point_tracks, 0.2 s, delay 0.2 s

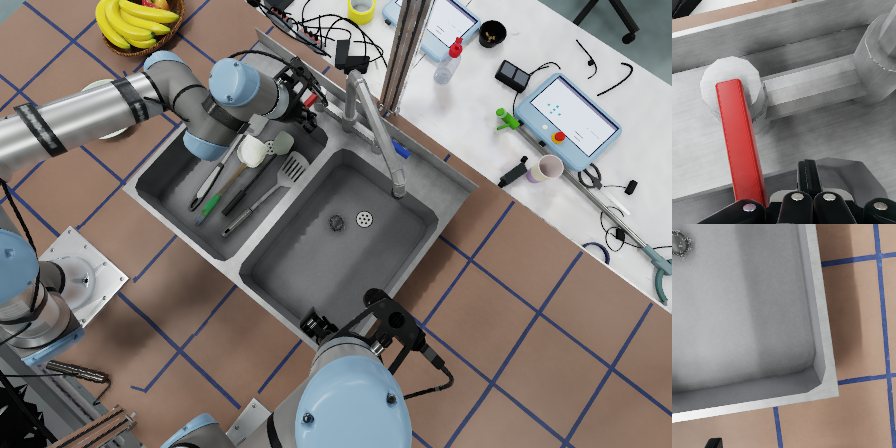R 12 192 521, 0 19 98, 70 70 -13, 88. L -62 -275 838, 38 -12 92, 60 79 -14, 0. Camera 976, -1 -18 -98
0: (345.4, 362.6, 0.403)
1: (319.5, 319.9, 0.528)
2: (367.7, 371.3, 0.514)
10: (287.4, 106.1, 0.728)
11: (313.9, 118.9, 0.837)
12: (309.3, 113.1, 0.840)

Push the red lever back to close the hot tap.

0: (345.5, 362.6, 0.403)
1: (319.6, 319.9, 0.528)
2: (367.8, 371.2, 0.514)
10: (275.5, 98.6, 0.727)
11: (303.4, 111.9, 0.836)
12: (298.6, 106.2, 0.839)
